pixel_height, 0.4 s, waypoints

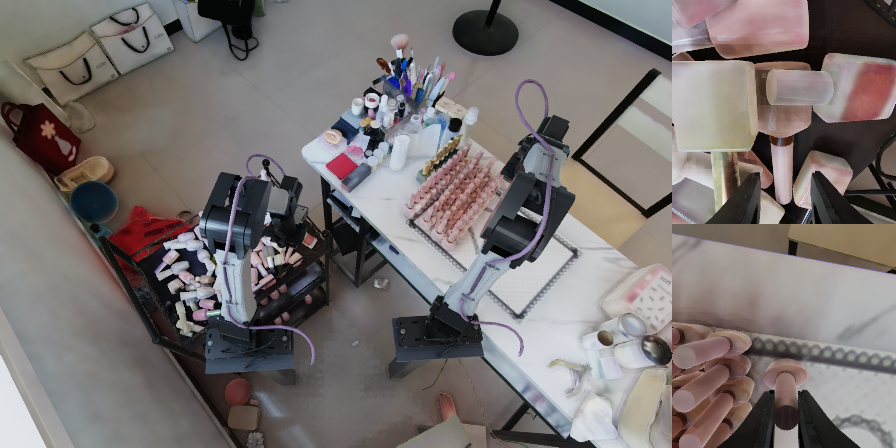R 480 846 559, 25 92 30, 77 -1 -63, 11. L -145 1015 458, 1 100 -1, 95 -1 -31, 25. Camera 1067, -1 89 46, 100 1 0

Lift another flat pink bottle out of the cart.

R520181214500505498489 L290246037500499501501
